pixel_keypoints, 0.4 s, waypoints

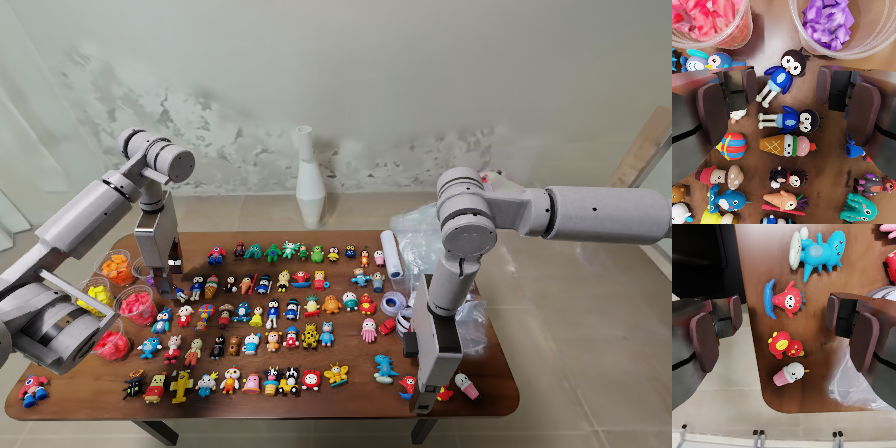R 174 345 713, 1 73 68, 8 -68 73, 101. L -468 169 921, -17 73 66, -10 -68 73, 75. Base. Camera 801, -1 -73 -68

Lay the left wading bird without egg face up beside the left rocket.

R587693500580775500575691500 L333560531344580527336620529 B500500500
